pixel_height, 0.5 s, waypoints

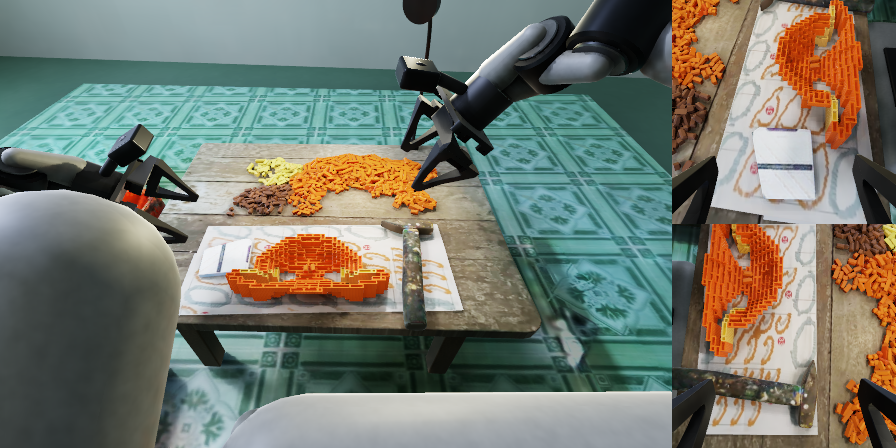R 108 276 391, -59 81 0, -2 -2 100, 89. L -231 343 358, 81 57 9, 11 0 -99, 85. Base. Camera 459, -1 71 70, 100 1 0

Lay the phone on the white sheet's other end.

done
